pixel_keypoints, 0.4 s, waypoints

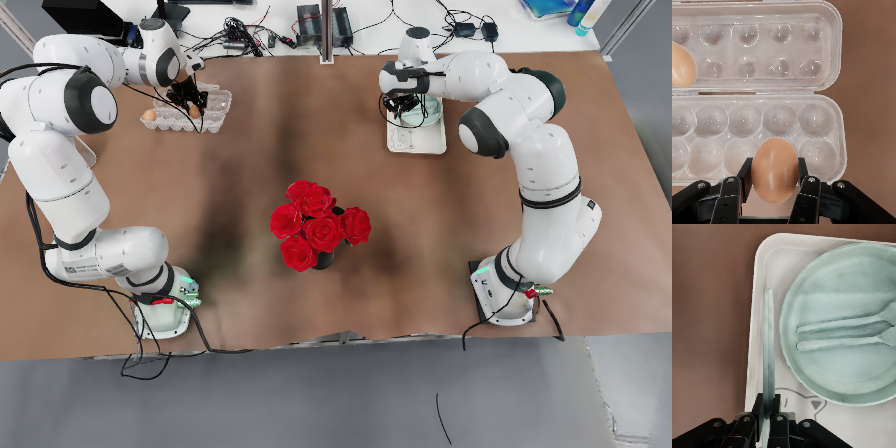R 230 -408 1376, -1 41 91, 100 -3 2, 11. L -505 -405 1323, -1 41 91, 100 7 -2, 43. Camera 1160, 1 -40 -91

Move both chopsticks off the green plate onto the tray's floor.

R564313523556346521561346521 L351302517370339516356338516
